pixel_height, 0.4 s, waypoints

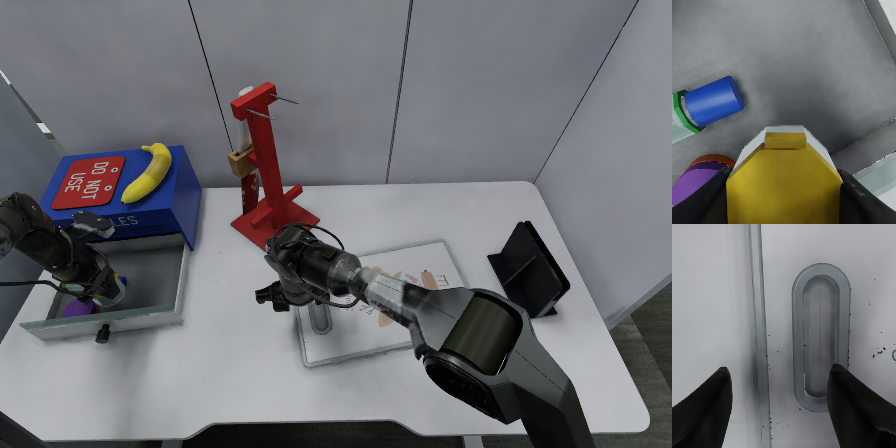R -72 631 323, -3 99 16, 98 0 20, 48. L -445 601 342, 6 100 6, 90 -3 -43, 52. Camera 699, -1 78 63, 100 2 0

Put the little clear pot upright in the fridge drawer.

R303302068500500500501 L103288087503498501494
